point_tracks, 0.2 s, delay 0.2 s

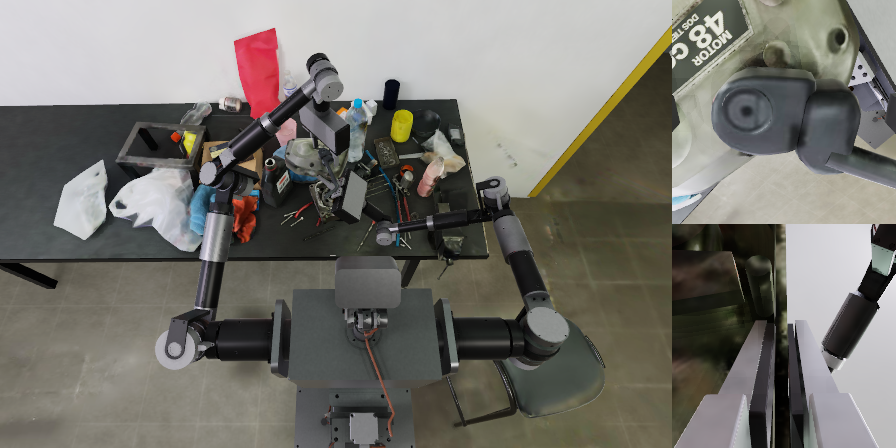R -42 -141 1086, -72 -45 -53, -21 86 -46, 4. L -29 -199 1028, 3 46 89, 65 66 -36, 82. Camera 1261, -2 -46 -89
0: (349.8, 196.4, 1.149)
1: (322.6, 173.2, 1.091)
2: (320.8, 179.8, 1.080)
10: (323.3, 123.4, 0.921)
11: (337.6, 164.3, 1.009)
12: (314.3, 142.8, 1.046)

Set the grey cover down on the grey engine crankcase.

0: (349.8, 196.4, 1.149)
1: (322.5, 173.8, 1.090)
2: (320.9, 179.2, 1.081)
10: (323.4, 124.5, 0.925)
11: (337.6, 165.2, 1.013)
12: (314.4, 143.8, 1.050)
